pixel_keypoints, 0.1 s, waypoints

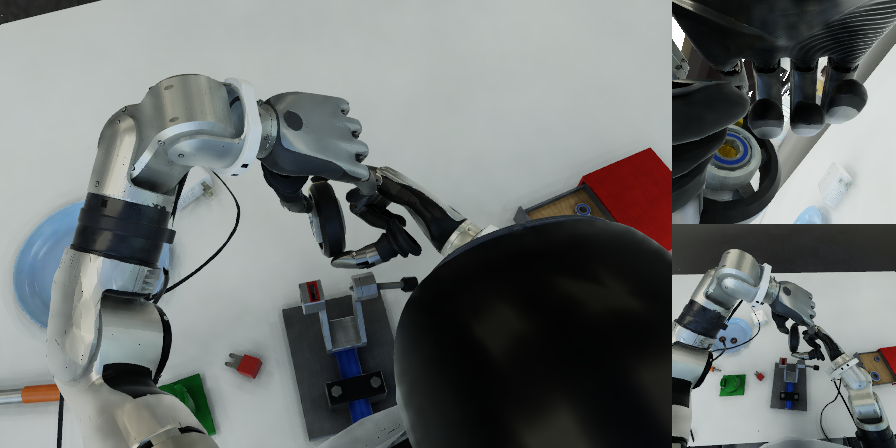R -1 1 639, -96 28 7, 25 92 -30, 69, tips -13 -51 139, -15 -135 134, 5 -76 88, 19 -80 85, 30 -85 75. L -8 -21 600, 0 51 86, 96 -23 13, 30, tips -3 75 135, -5 119 134, 7 79 84, 22 81 85, 36 82 77. Camera 714, 0 -50 -86

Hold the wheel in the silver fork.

R624448502490451496508554504t500500500i500500500l500500500 L492336508505464505479472511t502504498i501493499r500500500
